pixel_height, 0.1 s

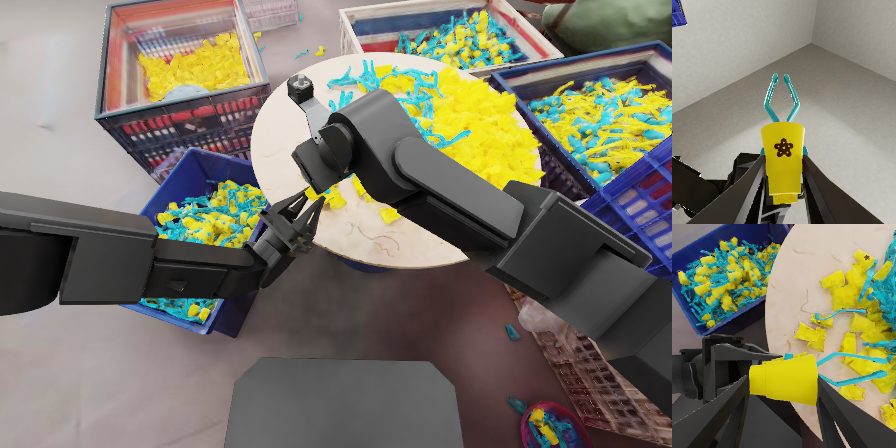R -26 368 311, -34 85 40, 77 0 64, 50. L -39 441 307, 64 -46 62, -70 0 72, 28. Base. Camera 596, 0 87 49, 100 0 0

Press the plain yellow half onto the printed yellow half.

R319168229500499500457 L314195155500500500472 B500500500
